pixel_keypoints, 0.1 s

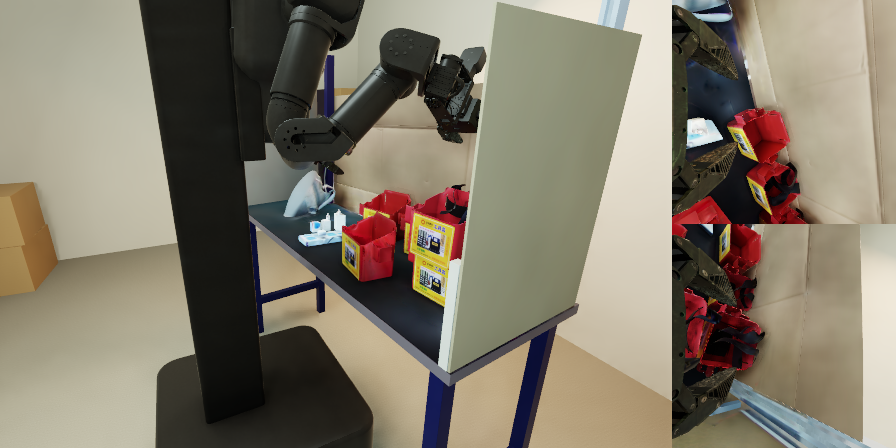R 359 -185 860, 61 35 71, 68 23 -69, 95. L 27 -189 1339, 78 47 41, 28 34 -90, 95. Camera 489, 0 -95 -32

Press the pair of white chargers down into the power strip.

L482402500511434504503426496
